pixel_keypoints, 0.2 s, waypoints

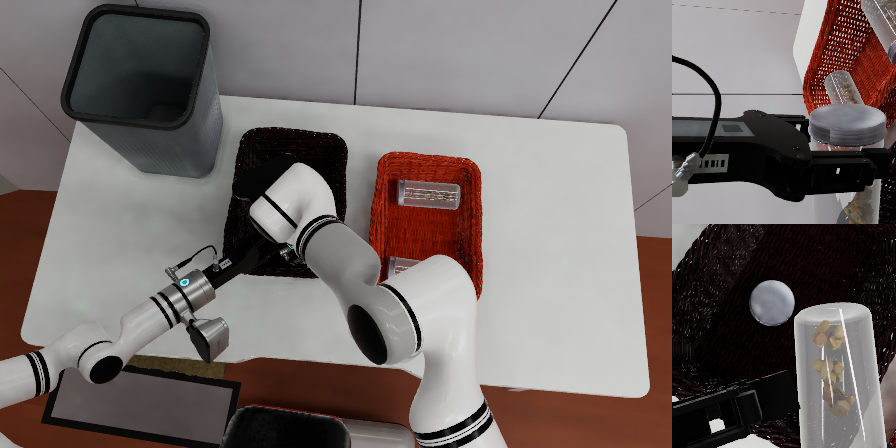R -35 43 971, 7 19 98, 88 -47 3, 50. L -107 25 969, 74 -50 46, -17 51 84, 60. Camera 1110, 0 -33 -94

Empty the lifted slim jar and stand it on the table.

R471520500466550500494528500 L391570511447534512451496509
